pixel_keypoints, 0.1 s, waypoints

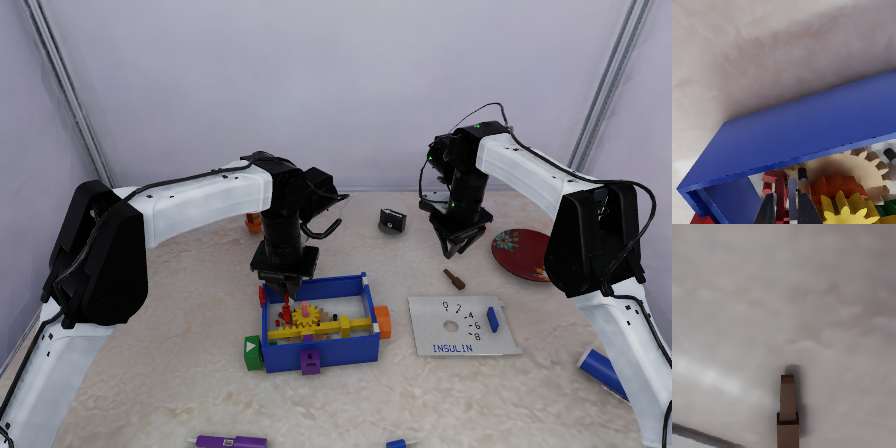R 231 53 865, 1 76 65, 88 -31 36, 26. L -83 119 773, 1 75 66, 98 11 -13, 11. Camera 665, 0 -77 -64

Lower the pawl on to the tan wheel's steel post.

R627469502605548500626534502 L449531507461604506447602505
